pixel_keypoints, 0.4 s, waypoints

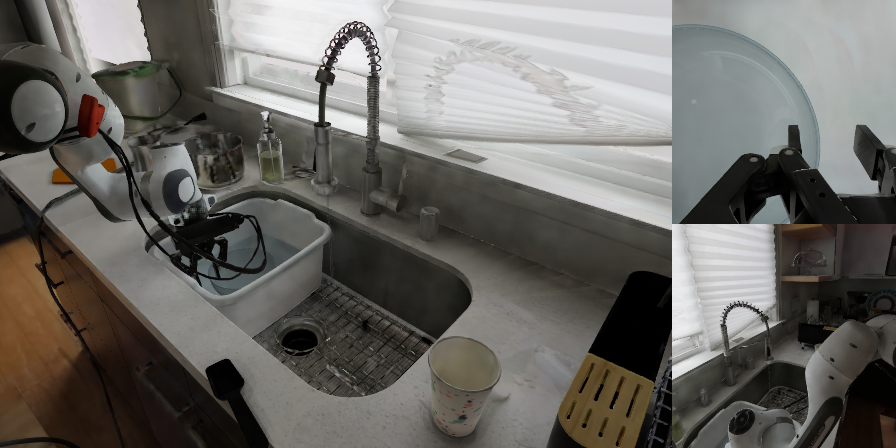R -317 136 1089, 14 89 44, -85 34 -41, 40. Camera 549, -2 -85 -52

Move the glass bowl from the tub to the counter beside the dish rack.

R365526519391579521366594519
